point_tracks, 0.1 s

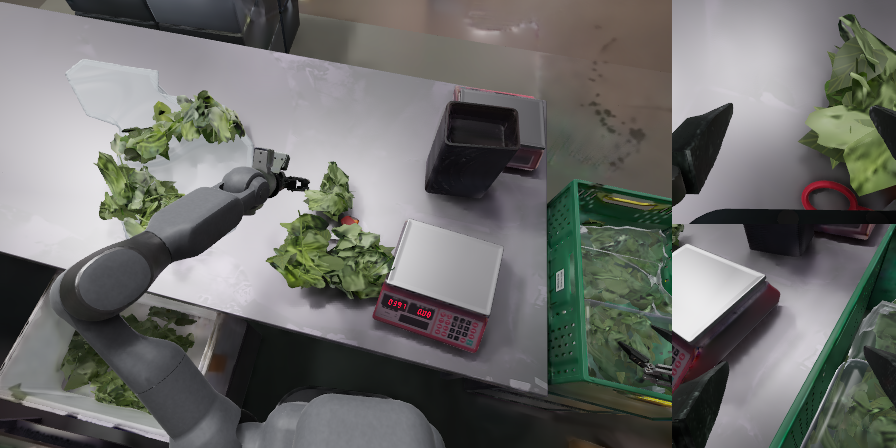R 634 234 762, -31 -41 86, 93 -32 18, 88. L -125 -136 1082, 25 -20 95, 95 21 -21, 88. Camera 1076, 0 -44 -90
0: (704.3, 379.6, 0.659)
1: (616.7, 345.0, 0.752)
2: (656.8, 325.7, 0.772)
10: (277.8, 182.2, 0.968)
11: (311.0, 182.0, 1.071)
12: (277.6, 175.2, 1.093)

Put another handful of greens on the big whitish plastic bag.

10: (286.1, 181.5, 0.971)
11: (319.0, 181.3, 1.072)
12: (285.5, 174.2, 1.096)
